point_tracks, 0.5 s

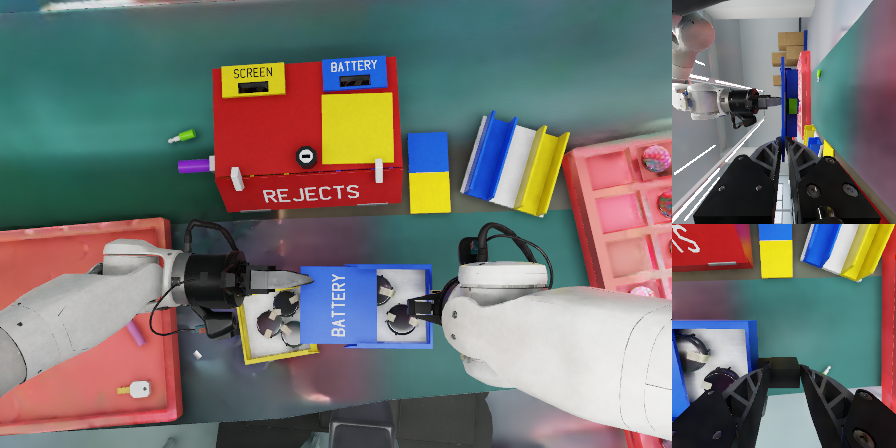R 163 114 707, 6 9 99, 100 0 -6, 32. L -45 74 723, 100 0 -5, 5 8 100, 3. Camera 868, -5 -9 -99
0: (474.1, 315.1, 0.588)
1: (436.5, 307.6, 0.708)
2: (474.9, 307.8, 0.706)
10: (219.0, 276.5, 0.728)
11: (304.8, 277.0, 0.734)
12: (303.1, 277.3, 0.711)

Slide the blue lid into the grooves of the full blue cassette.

0: (474.0, 315.2, 0.588)
1: (442.0, 307.8, 0.708)
2: (469.5, 307.9, 0.706)
10: (240.2, 276.2, 0.726)
11: (326.0, 277.4, 0.731)
12: (325.1, 277.9, 0.711)
